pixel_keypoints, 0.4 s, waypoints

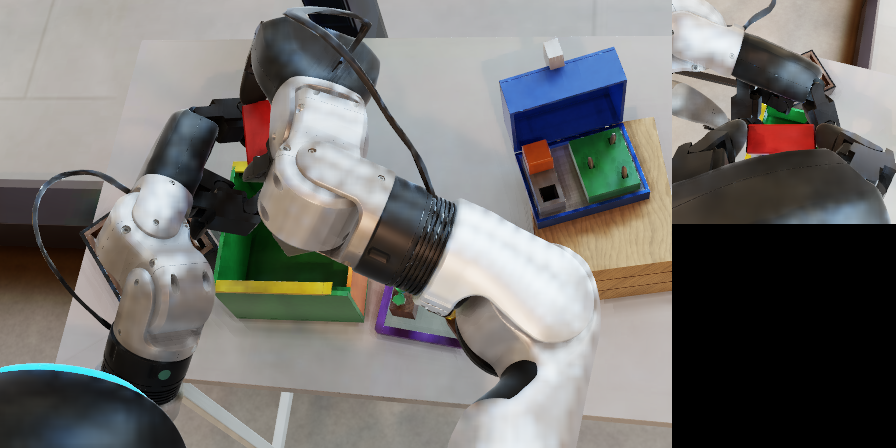R -62 -69 733, -48 45 75, -12 -89 45, 56, tips -22 53 131, -25 116 125, -51 43 53. L -42 -41 790, 92 7 39, -12 -89 45, 20, tips 19 69 125, 15 91 124, 47 33 51. Camera 854, -23 -41 -88

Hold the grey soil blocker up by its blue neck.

R501238522427402533424349506t500500500 L300402499447408492449440503t500500500
